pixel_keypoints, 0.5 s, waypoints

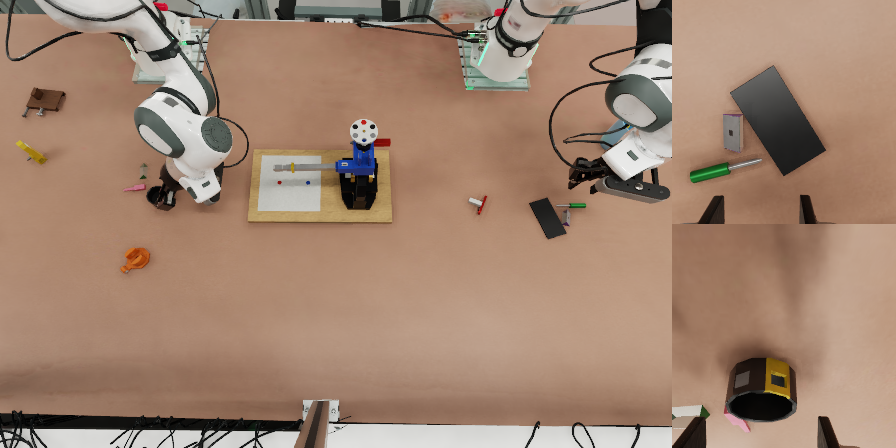R -459 -87 954, -65 25 72, -1 94 -34, 70. L 600 -91 880, -1 32 95, -97 -25 7, 50. Camera 936, 0 -32 -95

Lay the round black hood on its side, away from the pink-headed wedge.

R338434530328431528321480528 L782409500732440500758449500
